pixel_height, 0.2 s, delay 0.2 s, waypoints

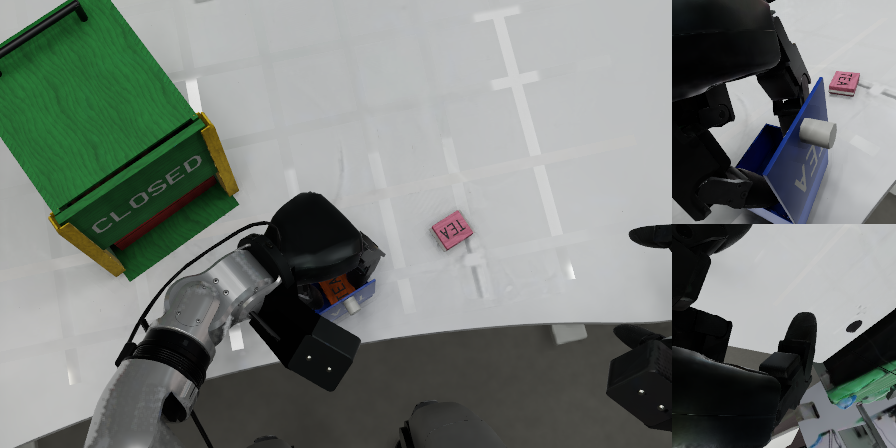R 257 770 134, -58 74 35, 13 -34 93, 70, tips -12 46 131, -11 127 129, -47 46 61. L 0 914 156, 10 98 -18, -87 0 -49, 31, tips 1 -64 128, 1 -102 134, -43 -44 60. Camera 951, 0 97 24, 100 0 0

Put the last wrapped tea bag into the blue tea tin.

R631285181500500499504t500502500i500499500m500500500 L335281041501499499507t500499500i500500500
